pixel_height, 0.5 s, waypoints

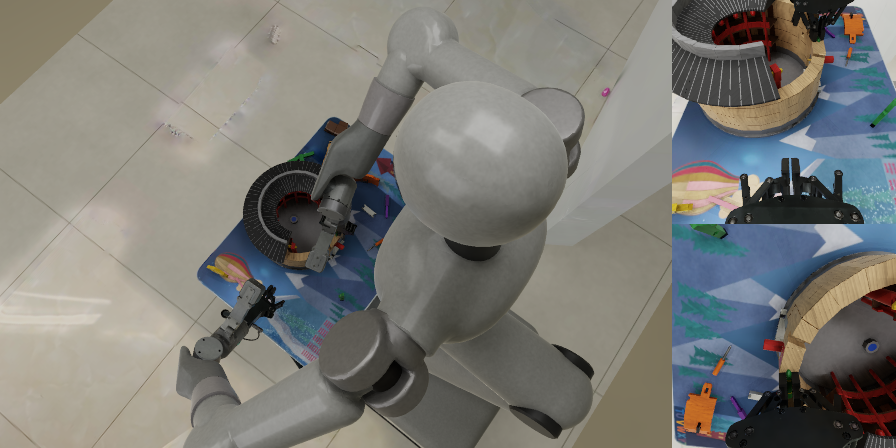R 2 1332 403, 0 100 1, -94 0 35, 5. L -163 1341 251, 45 58 68, 84 0 -54, 2. Camera 1431, 0 95 30, 100 0 0

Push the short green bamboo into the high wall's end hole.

R339228099500500500495 L271291089500500500499
